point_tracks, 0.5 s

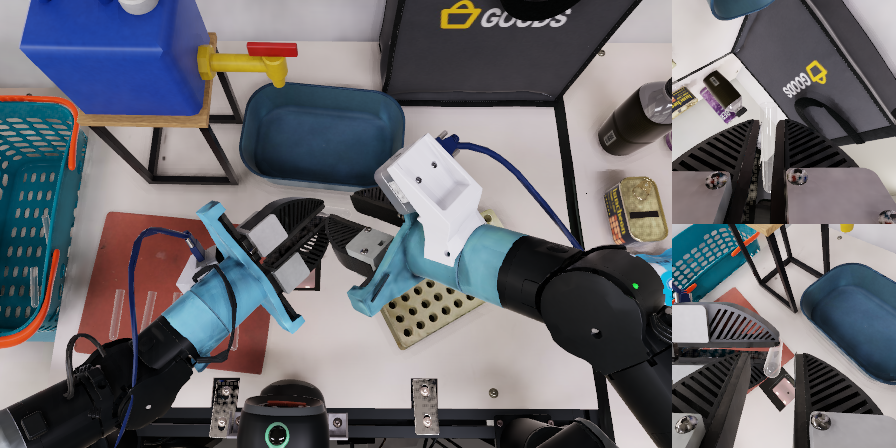R 16 -9 479, -67 -23 70, 66 -62 42, 29. L -22 -9 517, 66 -63 42, -45 -77 -44, 9. Camera 849, 0 -28 -96
0: (450.8, 246.7, 0.394)
1: (335.9, 230.2, 0.468)
2: (366.8, 201.0, 0.489)
10: (234.6, 290.2, 0.467)
11: (309.8, 205.1, 0.511)
12: (322.3, 225.6, 0.523)

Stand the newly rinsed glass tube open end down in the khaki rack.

0: (433.5, 244.4, 0.409)
1: (325.4, 227.4, 0.483)
2: (354.4, 200.5, 0.503)
10: (234.6, 290.2, 0.467)
11: (311.8, 208.4, 0.513)
12: (320.4, 222.5, 0.521)
